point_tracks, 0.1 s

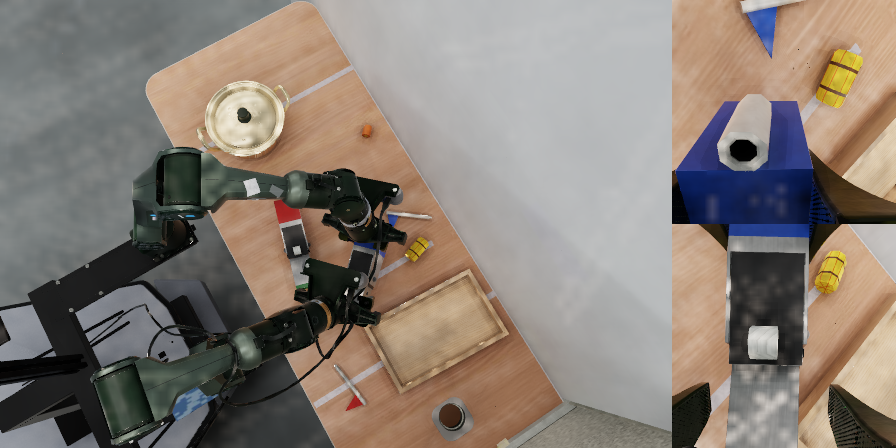R 31 141 996, 44 -11 89, 89 21 -41, 71. L 73 36 1036, 28 40 87, 89 22 -39, 48. Camera 1102, 0 -20 -98
0: (323.8, 312.8, 0.889)
1: (331.5, 290.3, 1.015)
2: (373.6, 302.9, 0.978)
10: (357.2, 217.6, 0.932)
11: (387.6, 246.0, 1.023)
12: (356.8, 238.1, 1.049)

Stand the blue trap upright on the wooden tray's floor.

0: (328.7, 310.5, 0.910)
1: (335.0, 288.3, 1.036)
2: (376.9, 301.3, 0.999)
10: (357.2, 217.6, 0.932)
11: (377.3, 243.3, 1.032)
12: (366.7, 240.6, 1.041)
